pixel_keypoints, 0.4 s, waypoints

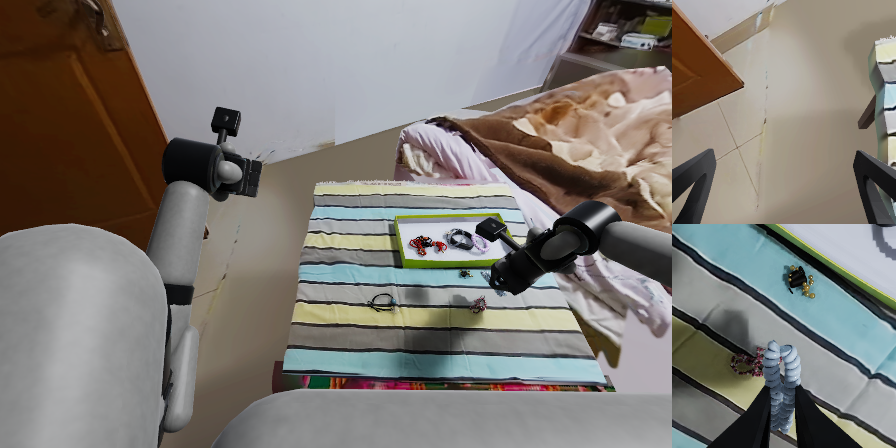R 336 122 691, -14 50 86, 83 -41 37, 14. L -215 -99 666, -12 -10 99, 98 17 14, 89. Base. Camera 659, 1 -69 -72

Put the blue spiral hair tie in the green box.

R700506607655526610664520602 L379421500421434500366418500 B500500500
